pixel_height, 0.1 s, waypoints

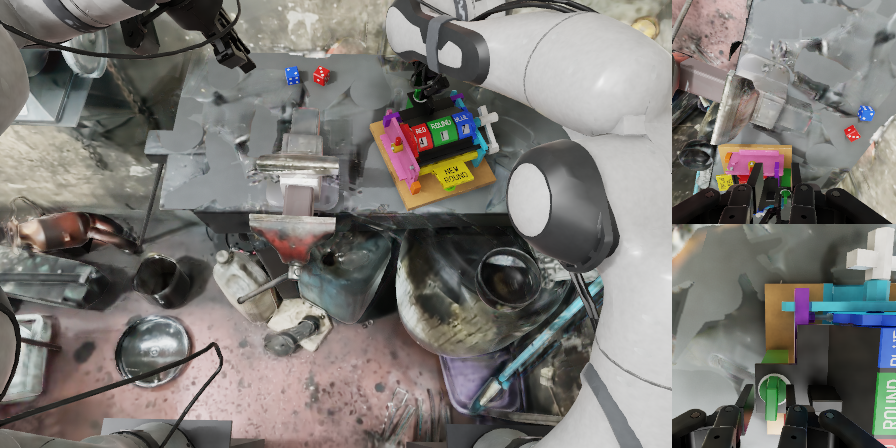R 186 808 656, -1 100 1, 33 1 -94, 30. L -144 588 537, 34 93 11, -34 2 94, 27. Camera 922, 1 92 39, 100 -1 0

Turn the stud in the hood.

R422089114499499499501 L243058334500500500499
